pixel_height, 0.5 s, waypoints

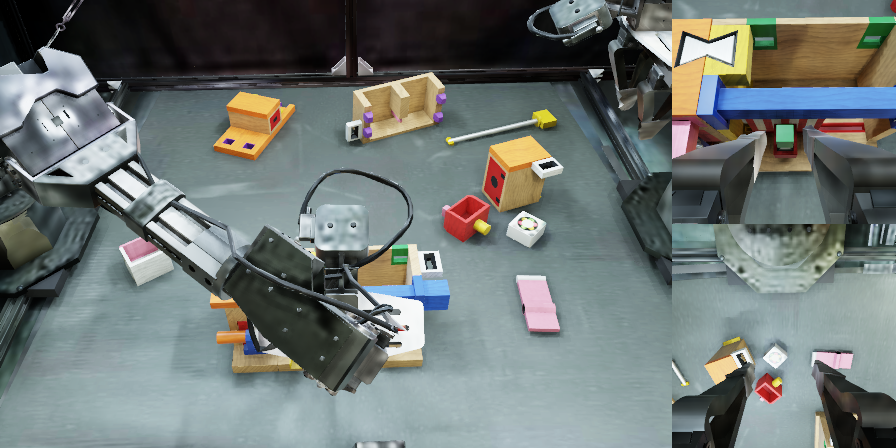R 324 378 555, 0 100 0, -2 0 -100, 49. L -11 517 383, -2 71 70, 100 1 2, 26. Camera 586, -2 70 72, 100 3 0

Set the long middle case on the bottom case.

R581108189507524510487 L331316104496507502501
